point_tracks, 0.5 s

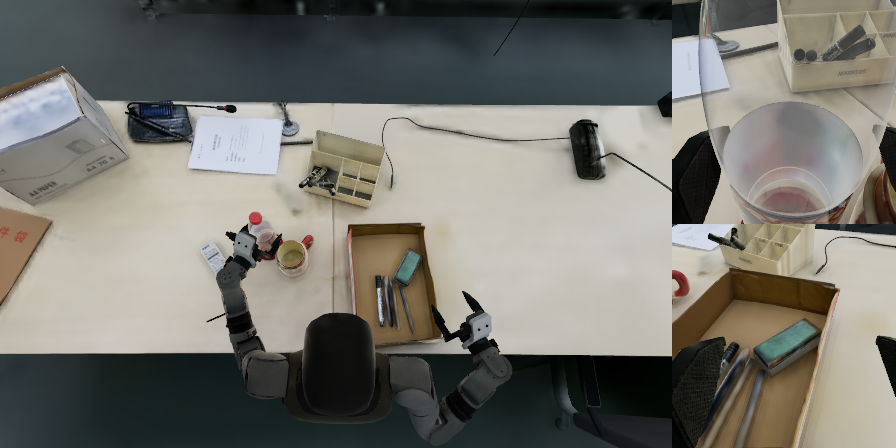R 276 190 876, -39 -74 54, 92 -34 20, 82. L -191 16 990, 44 -73 53, 89 42 -16, 81. Camera 1060, 2 -35 -94
0: (479.4, 348.0, 0.811)
1: (431.2, 310.3, 0.866)
2: (467.2, 294.2, 0.886)
10: (241.4, 264.0, 0.926)
11: (282.5, 237.4, 0.982)
12: (250.7, 222.0, 0.998)

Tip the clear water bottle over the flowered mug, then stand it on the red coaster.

10: (236.5, 269.1, 0.914)
11: (278.1, 241.4, 0.969)
12: (245.3, 225.8, 0.984)
